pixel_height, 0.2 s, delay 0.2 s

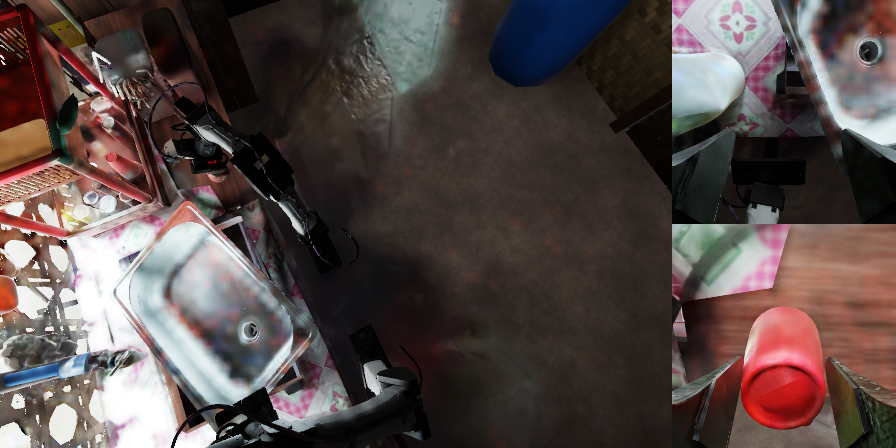R -403 960 441, -46 86 -23, -44 1 90, 67. L -154 750 -240, -44 87 -22, -43 1 90, 87. Camera 1054, 0 97 25, 100 0 0

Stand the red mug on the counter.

R214166070499499502458 L262424305
